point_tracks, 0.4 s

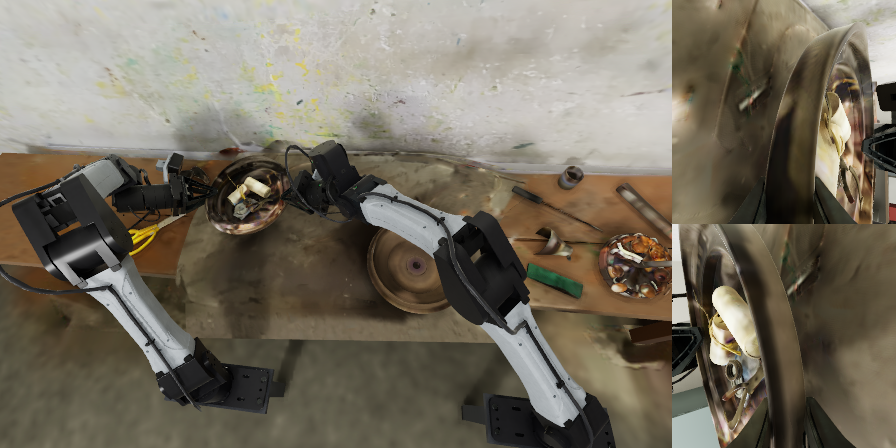R -112 -62 775, -76 4 64, 59 44 68, 17. L -303 -74 803, 86 -12 50, 43 -37 -83, 21. Camera 732, -8 -46 -88
0: (326.3, 192.5, 0.698)
1: (282.7, 193.8, 0.763)
2: (293.5, 201.5, 0.788)
10: (155.2, 197.3, 0.743)
11: (212.1, 189.6, 0.786)
12: (210.1, 197.0, 0.820)

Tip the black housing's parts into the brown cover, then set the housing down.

0: (340.5, 193.9, 0.686)
1: (296.9, 196.7, 0.755)
2: (302.5, 201.0, 0.769)
10: (164.1, 196.8, 0.725)
11: (221.2, 190.8, 0.777)
12: (220.0, 194.7, 0.793)
